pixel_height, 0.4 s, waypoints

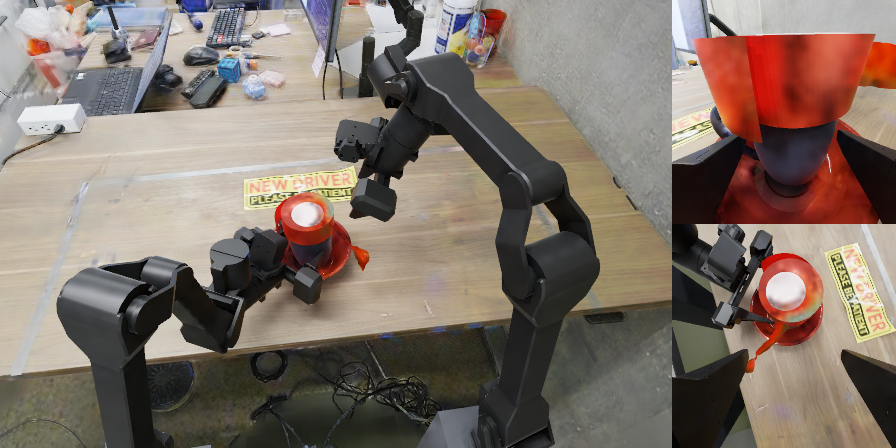R 42 508 494, -40 91 9, 19 -1 98, 86. L -62 648 493, 58 21 79, 81 1 -59, 85. Camera 723, 0 76 64, 100 0 0

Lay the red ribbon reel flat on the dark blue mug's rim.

R360193216500500500501 L288258077497495502501
